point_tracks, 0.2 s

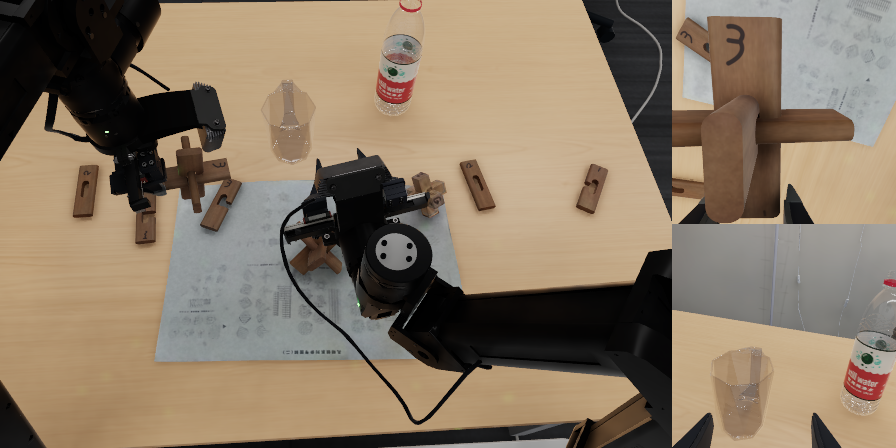R 6 -72 638, -25 -84 48, 97 -25 7, 45. L -208 -54 598, 8 44 89, 28 85 -44, 28. Camera 704, 3 -47 -88
0: (367.9, 250.0, 0.581)
1: (315.0, 171.8, 0.636)
2: (366.0, 159.0, 0.640)
10: (106.2, 111.2, 0.490)
11: (158.5, 194.5, 0.587)
12: (153.1, 160.6, 0.608)

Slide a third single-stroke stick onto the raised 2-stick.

0: (410.3, 225.4, 0.597)
1: (355.2, 165.4, 0.673)
2: (403.8, 148.8, 0.673)
10: (164.3, 149.1, 0.510)
11: (180.6, 208.3, 0.616)
12: (179.1, 193.0, 0.623)
